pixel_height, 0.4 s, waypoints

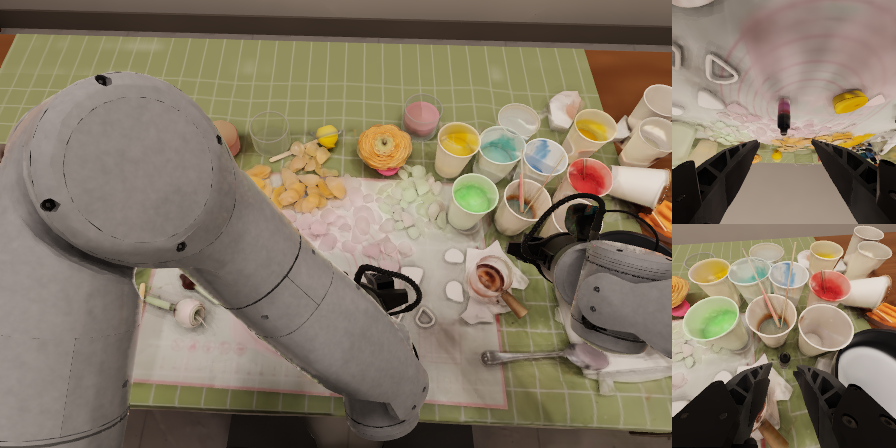R 323 651 273, 14 81 57, 97 -1 -23, 32. L 13 662 227, -12 74 66, -98 0 -18, 63. Camera 748, 0 90 44, 100 0 0

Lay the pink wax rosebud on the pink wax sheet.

R541248097500500500501 L248249091483461512501
